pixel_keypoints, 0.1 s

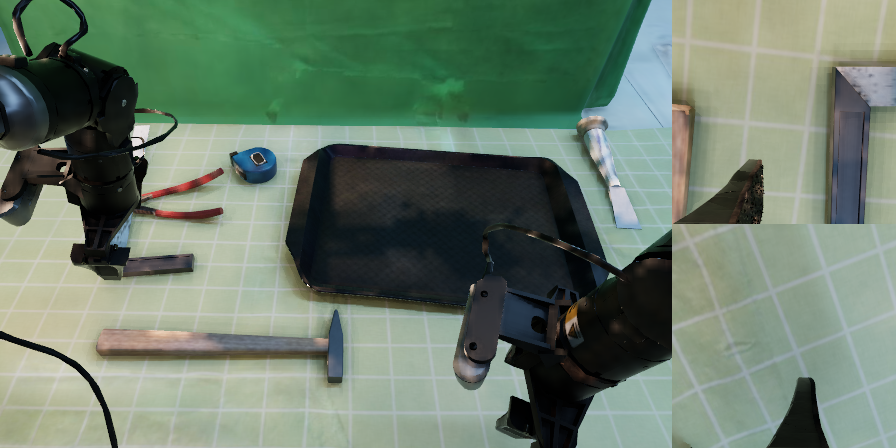R 168 155 436, -14 56 82, 34 -74 57, 60. L -267 12 575, -23 59 78, -7 -81 59, 100. Camera 528, 2 -66 -75

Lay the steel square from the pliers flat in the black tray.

R754680500674816497684687503 L274412511293458506277576505
